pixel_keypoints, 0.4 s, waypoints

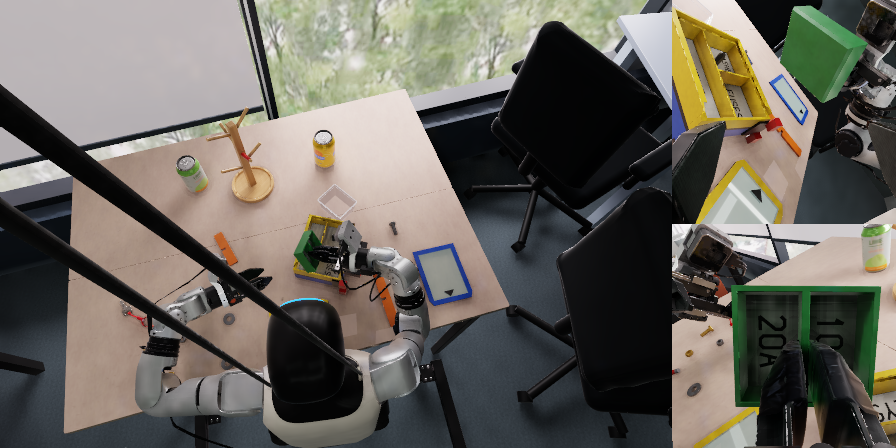R -51 64 926, -96 -12 26, 27 -67 69, 4. L -164 116 918, 87 -37 32, 39 10 -92, 81. Camera 1041, -2 -46 -89

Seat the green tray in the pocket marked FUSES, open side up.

R517532499483546566485537557 L357636480417628564386610526
